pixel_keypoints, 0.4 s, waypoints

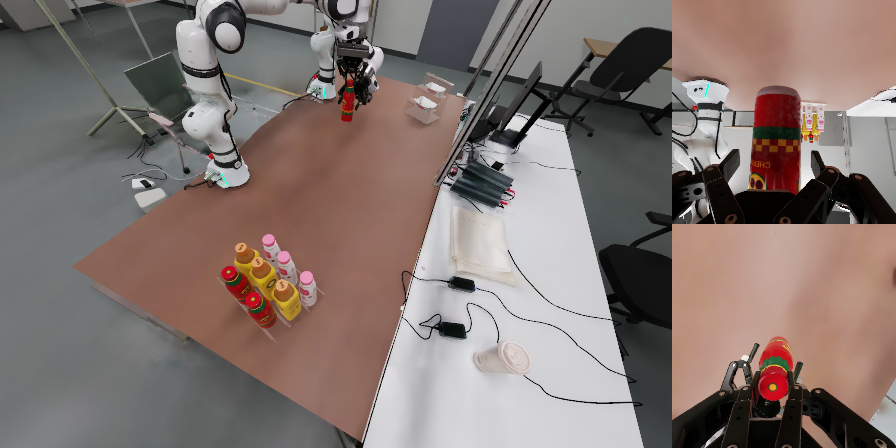R 65 -643 1036, -6 59 81, -100 -8 -1, 36. L 54 -578 1113, -47 86 -19, 88 42 -23, 86. Camera 875, 6 -58 -81

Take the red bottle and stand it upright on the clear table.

R517244501516291501512291501 L522298501517327505506322496
